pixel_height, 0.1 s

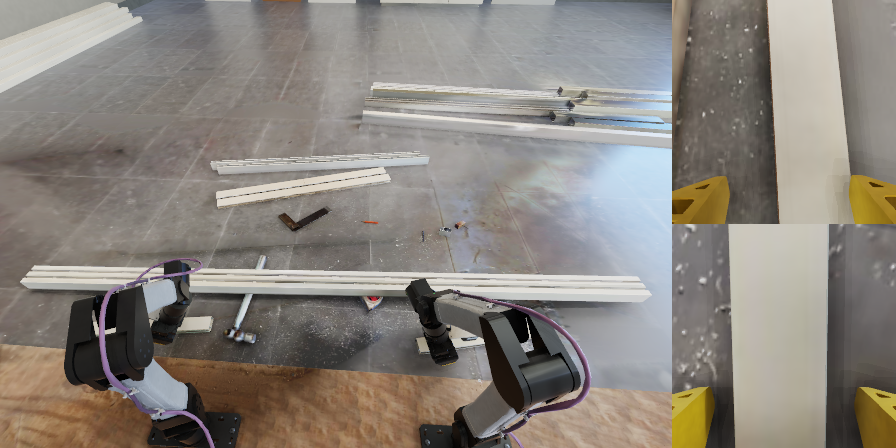R 292 847 343, 37 93 6, 13 1 -99, 68. L -491 826 383, -55 83 0, 0 0 100, 56. Camera 845, 0 73 69, 100 0 0

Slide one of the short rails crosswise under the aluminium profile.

R441343000500500500501 L165327018499500500501
